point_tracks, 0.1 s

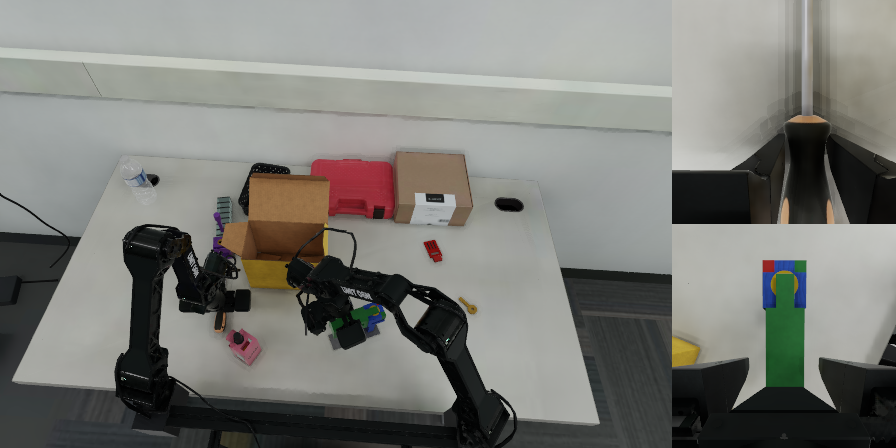R 27 224 1003, 22 46 86, 34 78 -52, 62. L -328 233 1176, -3 31 95, 100 -1 4, 24. Camera 1136, 2 -55 -84
0: (336.1, 300.5, 0.900)
1: (341.2, 300.6, 1.024)
2: (353.2, 330.7, 0.981)
10: (211.4, 299.1, 1.062)
11: (229.8, 304.8, 1.177)
12: (214.4, 305.1, 1.175)

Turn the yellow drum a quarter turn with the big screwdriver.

0: (336.0, 299.2, 0.895)
1: (341.0, 299.6, 1.019)
2: (352.9, 330.0, 0.976)
10: (211.4, 299.0, 1.062)
11: (225.6, 304.9, 1.177)
12: (218.6, 305.0, 1.176)
